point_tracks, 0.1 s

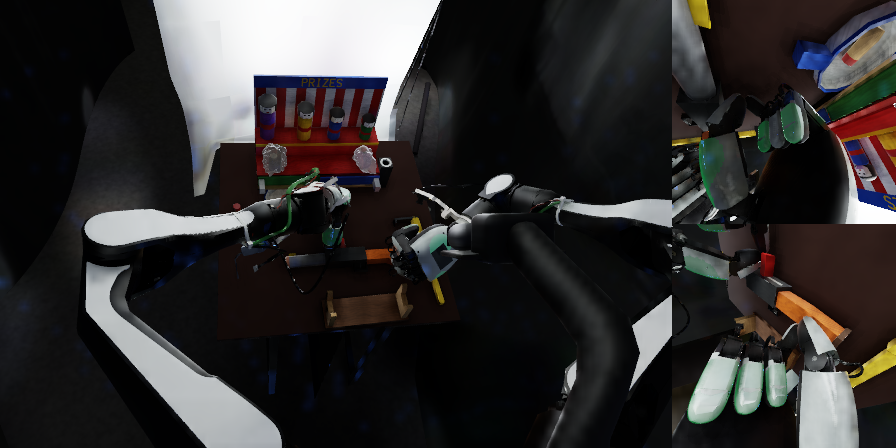R 121 60 902, -24 50 84, 61 -59 53, 0, tips 46 84 64, 46 60 67, 21 76 6, 35 73 -11, 48 72 -25. L -8 38 923, 43 73 54, 5 -61 79, 0, tips 32 -83 68, 31 -56 70, 20 -73 13, 36 -71 1, 49 -73 -16. Camera 800, 13 -54 -83
0: (418.9, 224.4, 0.802)
1: (393.0, 256.7, 0.897)
2: (398.3, 250.5, 0.907)
3: (0.046, 0.084, 0.064)
4: (0.046, 0.060, 0.067)
5: (0.021, 0.076, 0.006)
6: (0.035, 0.073, -0.011)
7: (0.048, 0.072, -0.025)
10: (305.6, 198.9, 0.858)
11: (332.6, 239.4, 0.931)
12: (332.1, 245.6, 0.915)
13: (0.032, -0.083, 0.068)
14: (0.031, -0.056, 0.070)
15: (0.020, -0.073, 0.013)
16: (0.036, -0.071, 0.001)
17: (0.049, -0.073, -0.016)

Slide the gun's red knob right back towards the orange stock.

0: (415.6, 228.0, 0.811)
1: (392.1, 259.1, 0.908)
2: (397.5, 252.9, 0.918)
10: (315.2, 199.0, 0.861)
11: (341.4, 239.4, 0.934)
12: (341.1, 245.5, 0.918)
